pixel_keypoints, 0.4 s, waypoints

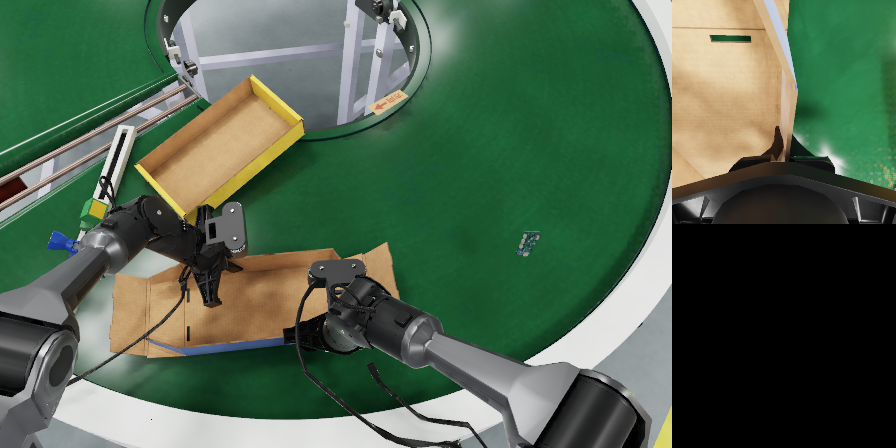R 1 175 815, -13 35 93, -99 5 -15, 71. L -169 68 890, 41 33 85, -16 -89 42, 3. Camera 850, 5 -48 -88

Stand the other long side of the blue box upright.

R514643503530659503474666504 L353539505398570501398585502
